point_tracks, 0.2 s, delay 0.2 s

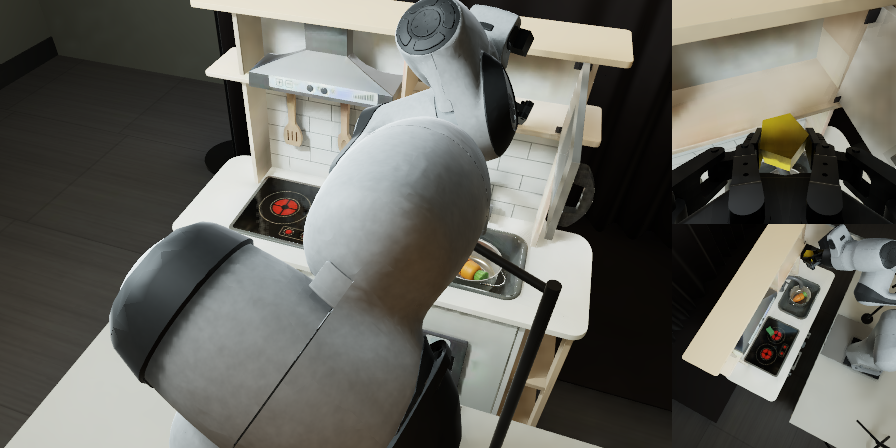R 247 -171 874, 47 10 88, 78 41 -47, 36. Camera 822, 0 -75 -66
0: (478.2, 87.3, 0.769)
1: (481.5, 105.9, 0.887)
2: (515.1, 117.7, 0.861)

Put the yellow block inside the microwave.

0: (507.4, 71.6, 0.811)
1: (509.6, 90.7, 0.925)
2: (521.9, 93.7, 0.918)
